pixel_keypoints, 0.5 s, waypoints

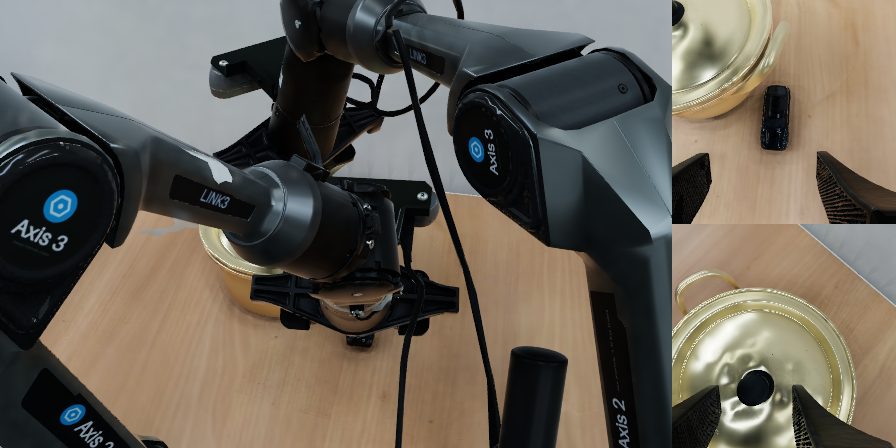R -46 -37 810, -19 54 82, 85 -32 41, 47. L 18 77 739, 4 29 96, 100 5 -6, 70. Camera 590, 0 -79 -62

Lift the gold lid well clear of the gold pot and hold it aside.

R468346523421473523476445520 L518583500569634500473625500
